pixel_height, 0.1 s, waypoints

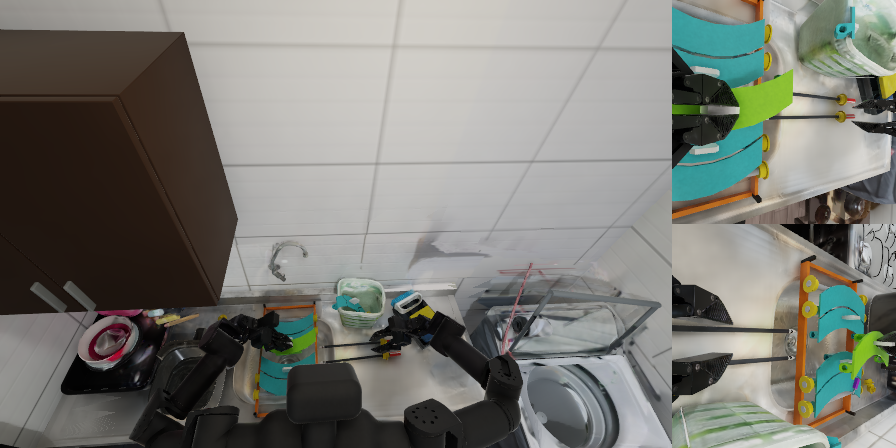R 189 1234 511, -69 72 -2, -9 -6 99, 32. L -155 1185 487, 64 77 5, 9 -1 -100, 8. Camera 1352, 2 72 70, 100 -3 0

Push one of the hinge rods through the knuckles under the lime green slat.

R394350068515503461501 L288350123501500508492
